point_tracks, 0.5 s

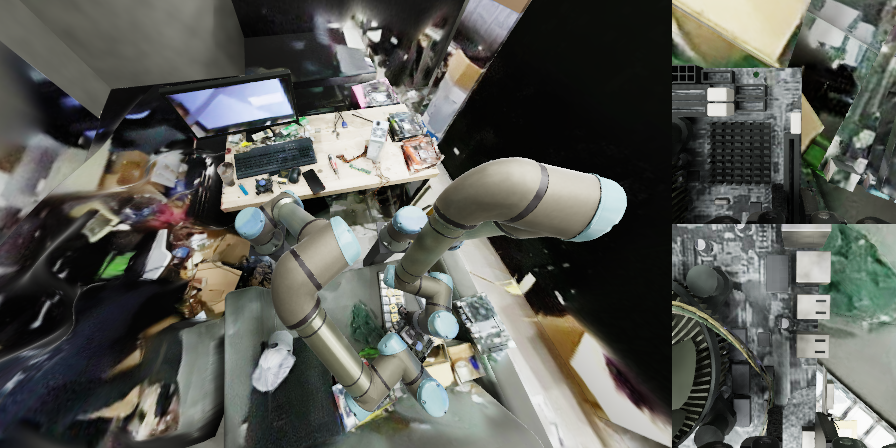R 303 423 829, -5 42 91, -65 -70 29, 20. L 243 563 765, -1 40 92, -76 59 -27, 10. Camera 874, 1 -39 -92
0: (416.6, 321.2, 0.720)
1: (408.2, 323.7, 0.823)
2: (401.2, 316.0, 0.835)
10: (406.3, 371.8, 0.655)
11: (393.3, 365.2, 0.761)
12: (398.2, 359.3, 0.769)

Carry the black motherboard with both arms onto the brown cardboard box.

0: (421.3, 326.5, 0.727)
1: (410.5, 326.4, 0.833)
2: (407.0, 322.4, 0.838)
10: (411.9, 376.9, 0.664)
11: (399.0, 368.3, 0.772)
12: (402.2, 364.4, 0.777)
